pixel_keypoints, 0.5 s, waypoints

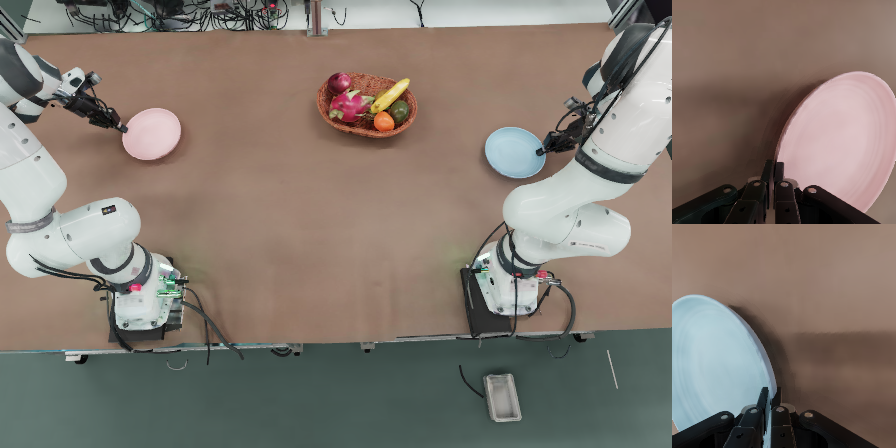R 691 -240 1292, -50 36 79, 87 19 46, 3. L -723 -322 1303, 50 38 78, 86 -11 -50, 2. Camera 1137, 1 -37 -93

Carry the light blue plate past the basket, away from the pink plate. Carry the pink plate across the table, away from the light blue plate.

R738364509702391511704392507 L255329511291360512289361508
